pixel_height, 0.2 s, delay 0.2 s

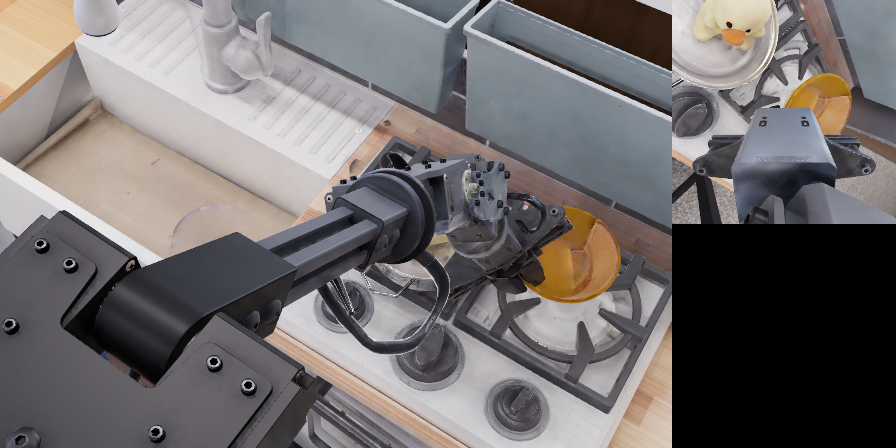R 132 518 310, 46 86 20, 81 -50 30, 6. Camera 602, 0 83 56, 100 0 0

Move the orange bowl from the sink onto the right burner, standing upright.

R542283061497502500494
